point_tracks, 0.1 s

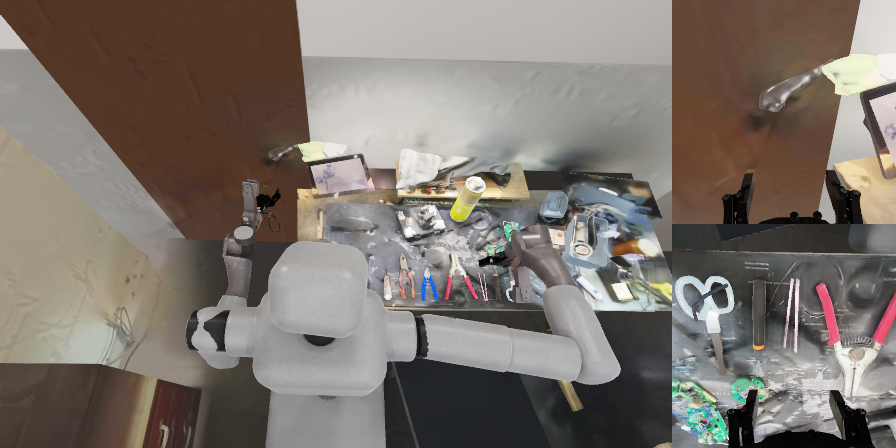R 512 131 1196, -2 32 95, -100 -1 -2, 69. L -249 -122 1327, 17 -68 72, 98 16 -8, 70. Camera 1217, 0 -48 -88
0: (510.8, 255.5, 1.082)
1: (507.1, 264.4, 1.197)
2: (479.9, 264.1, 1.195)
10: (256.2, 212.0, 1.241)
11: (279.1, 192.2, 1.324)
12: (254.9, 188.4, 1.331)

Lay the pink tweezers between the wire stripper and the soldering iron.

done
